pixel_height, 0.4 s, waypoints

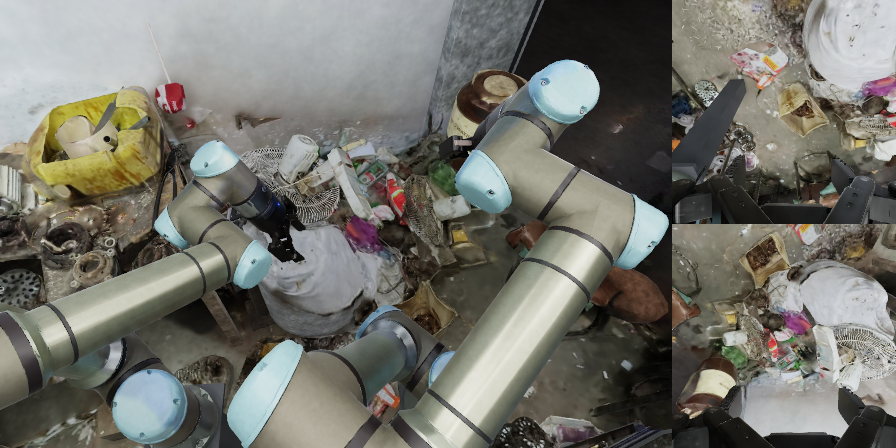R 261 588 552, -5 88 48, -100 -2 -6, 88. L -82 813 493, 46 89 -2, 2 2 100, 79. Camera 1002, 0 83 56, 100 0 0

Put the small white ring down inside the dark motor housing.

L243234242500490512489
